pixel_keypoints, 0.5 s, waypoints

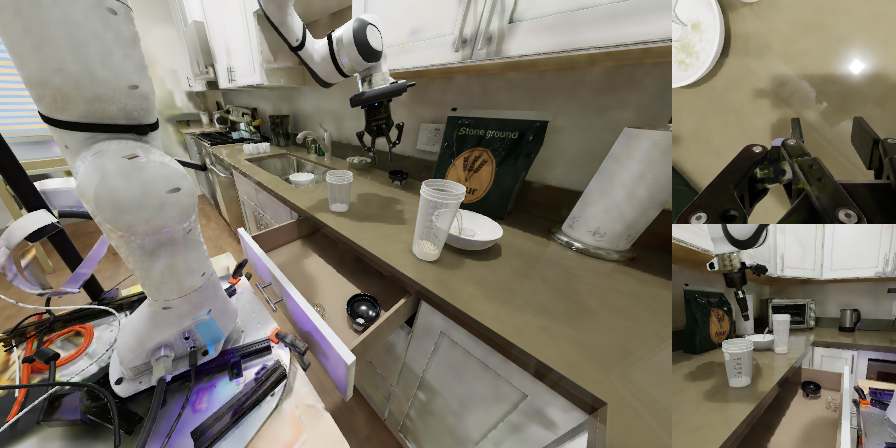R 143 -196 643, 18 95 26, -96 12 25, 43. Camera 855, 0 -86 -51

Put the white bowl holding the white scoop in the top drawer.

R633355235622430348601422355
